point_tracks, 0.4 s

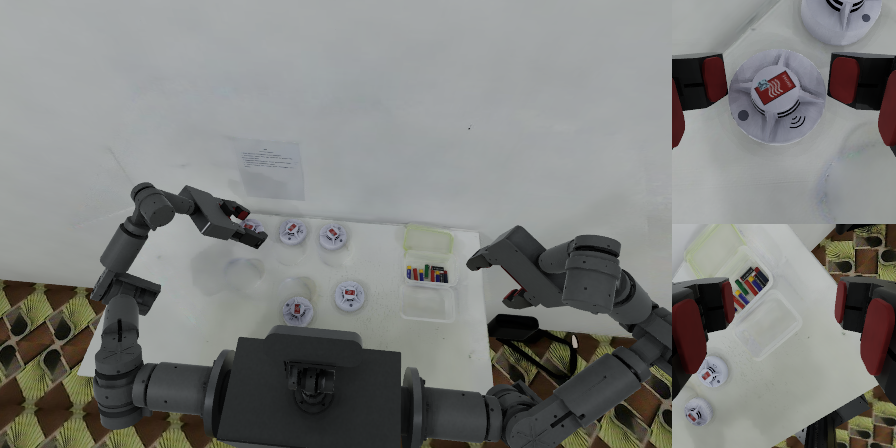R 410 148 1076, 1 25 97, 66 72 -20, 106. L -283 10 1429, 45 19 87, 56 70 -44, 74. Camera 1271, 1 -53 -85
0: (511.4, 274.5, 0.960)
1: (475.4, 262.9, 1.089)
2: (511.0, 299.1, 1.064)
10: (231.2, 220.1, 1.325)
11: (260.9, 236.7, 1.409)
12: (248.0, 217.6, 1.450)

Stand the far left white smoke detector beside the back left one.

0: (511.4, 274.6, 0.960)
1: (475.4, 262.9, 1.089)
2: (511.0, 299.1, 1.064)
10: (235.6, 215.3, 1.329)
11: (264.6, 229.2, 1.417)
12: (252.1, 213.4, 1.452)
